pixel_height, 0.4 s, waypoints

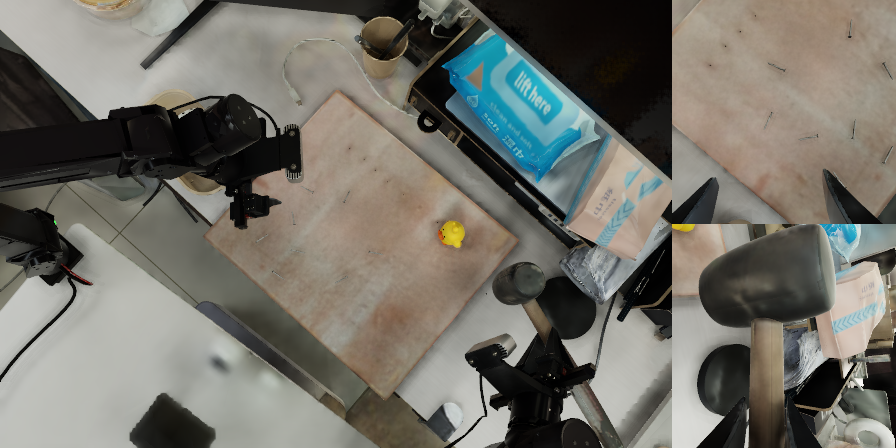R 289 875 1, 34 50 80, 51 -81 29, 20. L -90 905 233, 50 87 1, 4 -2 -100, 67. Camera 1022, 0 98 18, 100 0 0

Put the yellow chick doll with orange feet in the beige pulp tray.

R547339147500500500480 L376201126501525492501
